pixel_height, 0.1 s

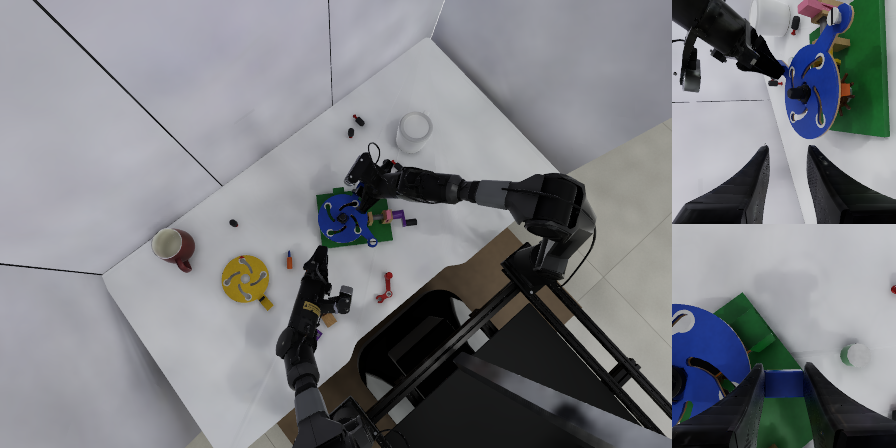R 61 916 282, -44 86 24, 50 1 87, 28. L -31 855 98, 22 41 88, 2 90 -43, 27. Camera 1022, 0 98 20, 100 0 0

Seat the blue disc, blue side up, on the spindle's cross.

R360188099500500499489 L323255166500500500499
